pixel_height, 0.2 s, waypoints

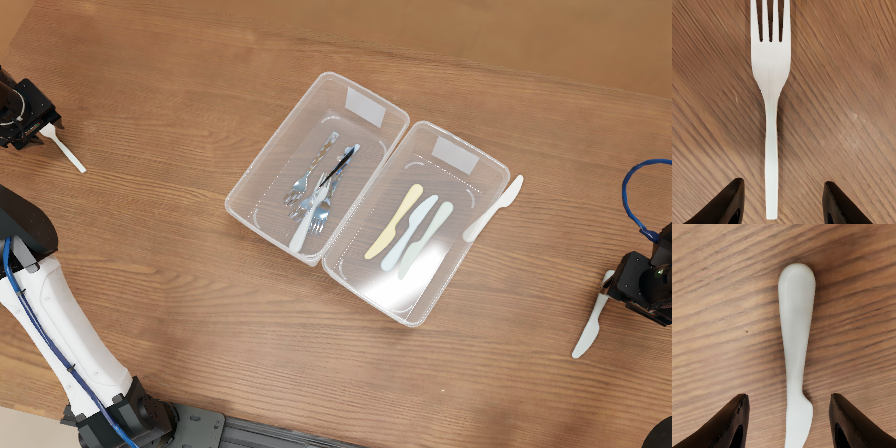R 449 686 97, -2 100 0, 85 1 -53, 42. L -515 684 389, -5 99 16, 72 -7 69, 40. Camera 748, 0 95 30, 100 0 0

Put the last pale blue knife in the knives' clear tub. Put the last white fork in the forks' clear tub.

R619295062500500500501 L047132063499502501502
